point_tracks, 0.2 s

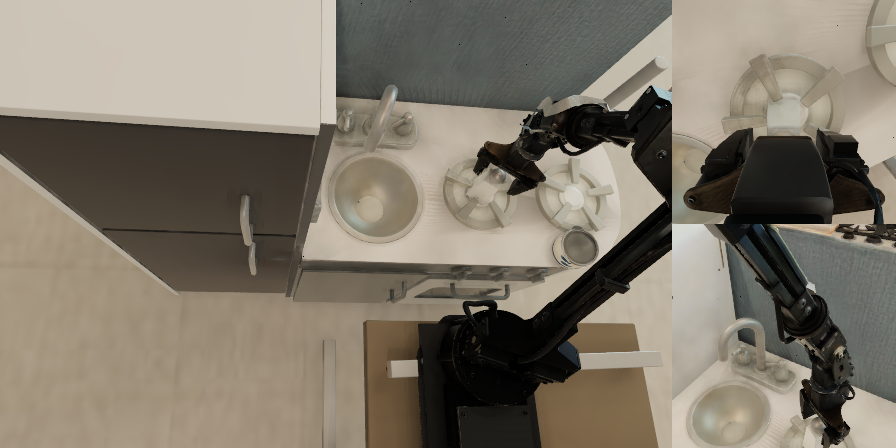R 256 -76 718, -13 30 95, 84 54 -5, 56. Camera 700, 13 -30 -95
0: (540.6, 140.0, 0.604)
1: (477.6, 163.1, 0.719)
2: (518.9, 188.6, 0.716)

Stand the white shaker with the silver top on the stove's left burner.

0: (556.9, 128.3, 0.567)
1: (487.5, 155.9, 0.683)
2: (531.6, 182.4, 0.678)
